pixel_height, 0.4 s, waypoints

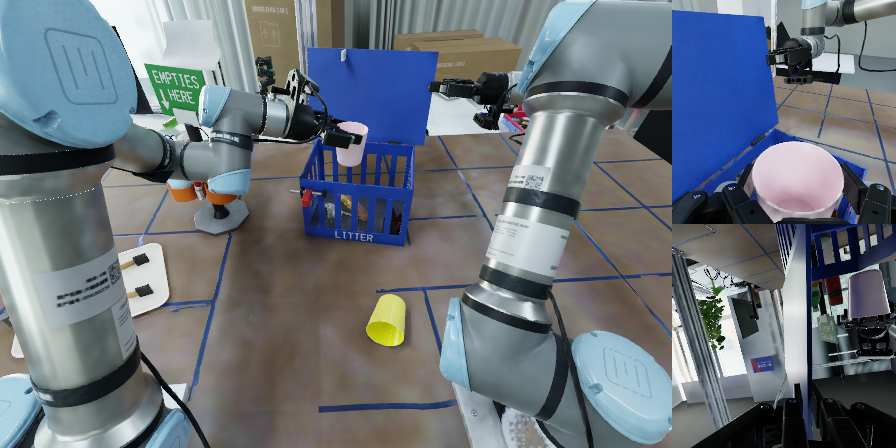R 231 320 833, -100 -2 9, -8 -20 -98, 13. L 31 366 695, 86 37 35, 39 -4 -92, 75. Camera 651, -1 68 73, 100 2 0

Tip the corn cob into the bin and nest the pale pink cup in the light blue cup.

R432086331500500500499 L297128302500494514460
